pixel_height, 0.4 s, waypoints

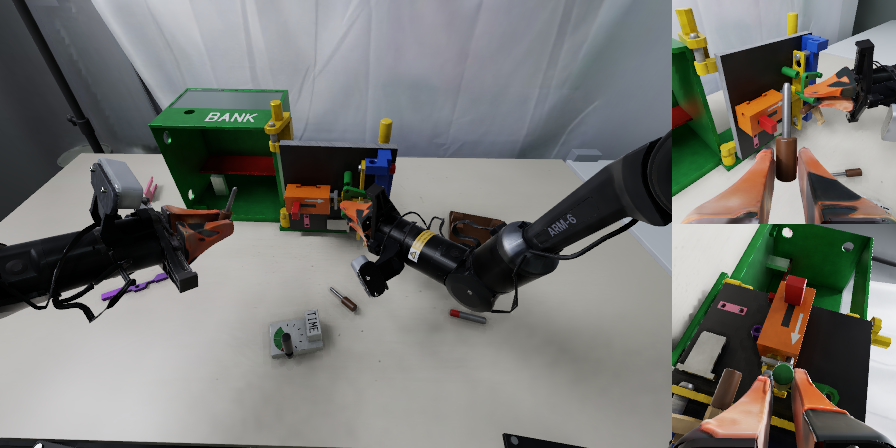R 26 346 378, -67 17 72, -27 -96 -2, 13. L -158 285 293, 73 27 63, 65 3 -76, 13. Camera 481, 0 70 72, 100 0 0

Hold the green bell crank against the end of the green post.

R352215134500500500487 L219224195500500500487
